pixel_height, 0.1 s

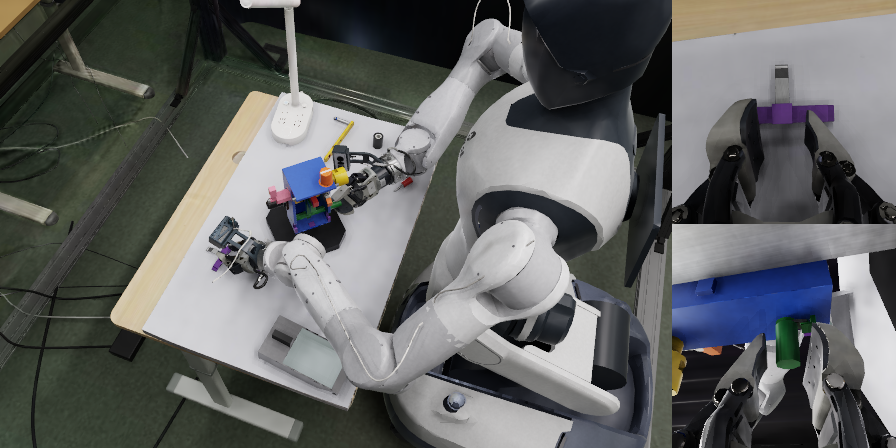R 2 1121 777, -80 1 -60, 10 99 -12, 27. L -258 1216 697, -76 52 39, 46 0 89, 31. Camera 1244, 0 84 54, 100 0 0

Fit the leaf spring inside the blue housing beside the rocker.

R336203124500500500501 L225253027500500500499
